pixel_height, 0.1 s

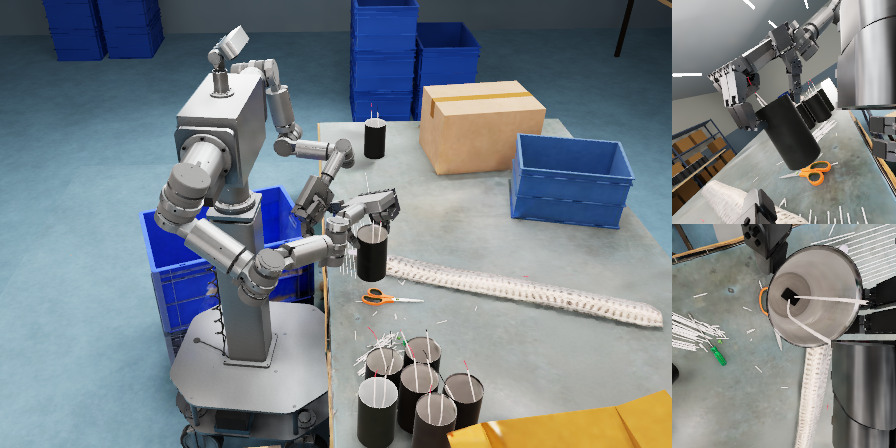R 99 1097 1531, 16 96 -24, -91 5 -41, 65, tips -103 -29 156, -148 -115 142, -125 -135 147, -52 -80 42, -34 -101 42. L 17 1154 1689, 78 -4 -63, -63 -11 -77, 136, tips -106 18 158, -181 165 134, -158 188 136, -47 83 41, -29 104 40. Camera 1325, 0 56 83, 100 0 0

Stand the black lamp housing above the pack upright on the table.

R360229227500478500489t500499500i500500500m500500501l500500500 L341224171500500500499i501499500r500500500l500500499
